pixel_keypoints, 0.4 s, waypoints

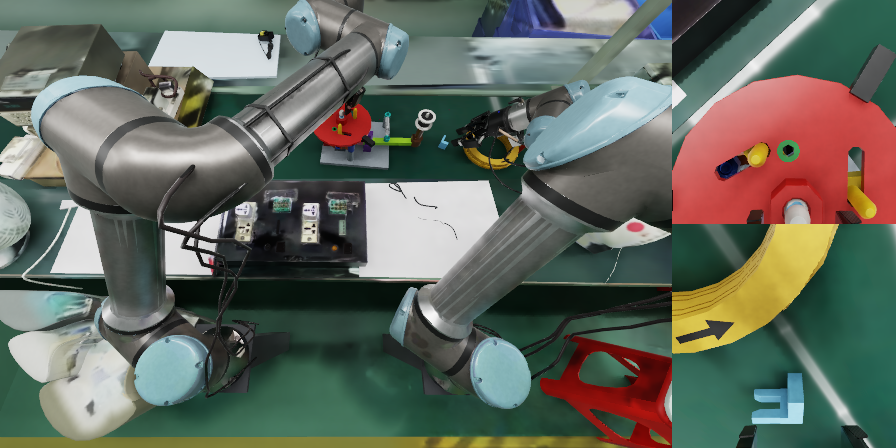R 415 -297 861, -54 2 84, -48 81 -33, 50. L 18 -351 751, -1 39 92, -73 -63 26, 44. Camera 753, 0 -38 -93

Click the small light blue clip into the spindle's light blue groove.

R658352500624358502617383498 L455262501452317497474327500
